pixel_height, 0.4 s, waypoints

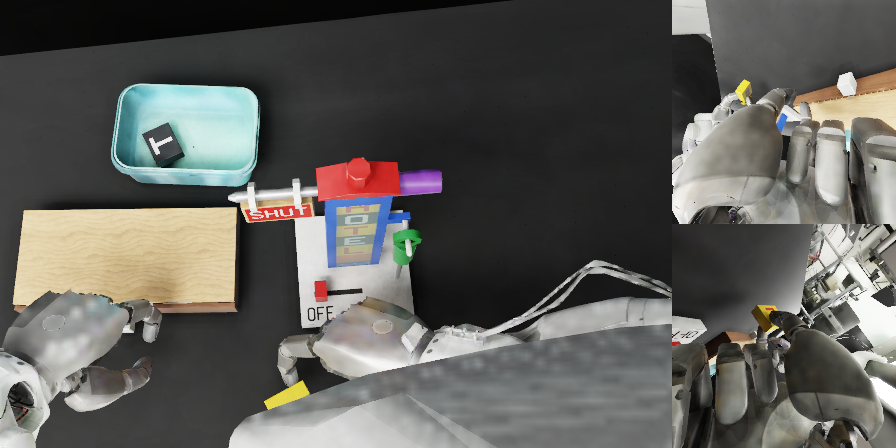R -40 810 76, -58 76 -30, 46 0 -89, 13, tips -41 -85 194, -41 -105 194, -24 -79 96, -4 -83 91, 16 -88 80. L -197 797 120, 34 94 1, -2 0 100, 15, tips -41 82 194, -41 104 193, -25 76 99, -5 79 94, 14 82 84. Camera 871, 0 95 31, 100 0 0

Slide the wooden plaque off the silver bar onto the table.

R298394040500500500497t500500500l500500500 L149349074500500500501t500501500
